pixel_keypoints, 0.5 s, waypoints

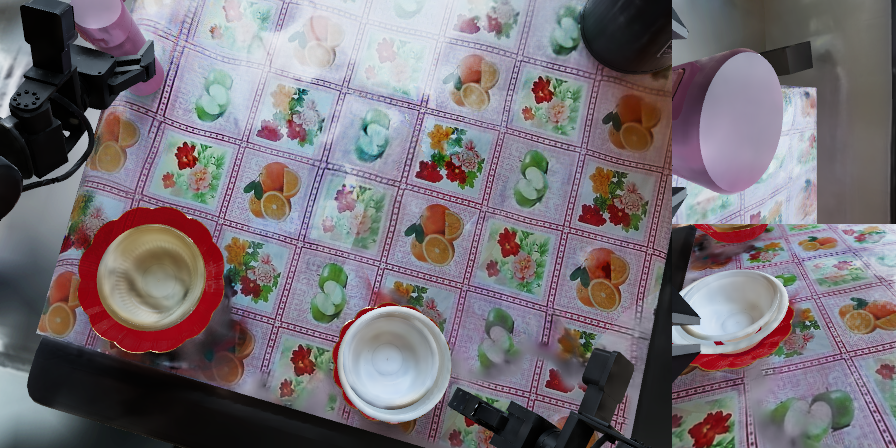R 161 222 859, -57 -19 80, 65 49 58, 14. L -291 -251 925, 22 -71 67, 96 26 -5, 100. Camera 991, 0 -18 -98

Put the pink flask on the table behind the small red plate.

R708834500621761498638777501 L240294499299223501268211497
